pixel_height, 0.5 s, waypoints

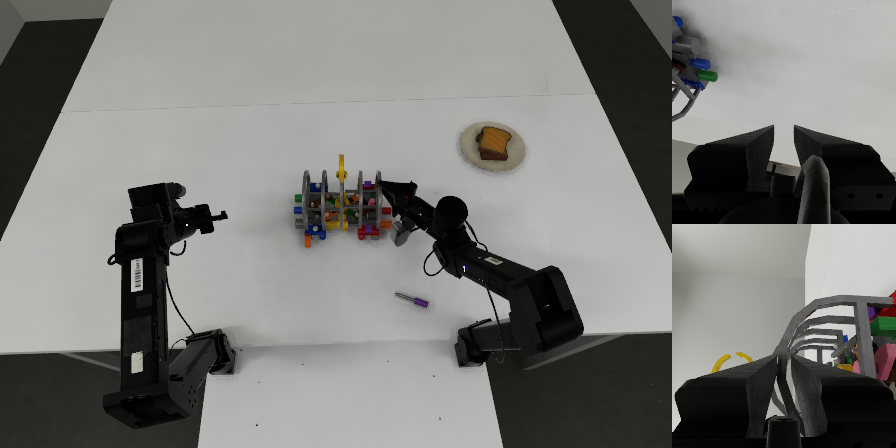R 95 755 524, -74 -3 67, 1 100 5, 12. L -309 734 432, 13 75 65, -98 20 -4, 19. Camera 908, -2 87 49, 100 2 0

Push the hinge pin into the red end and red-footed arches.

R392193153498499502512 L205217174500500500501
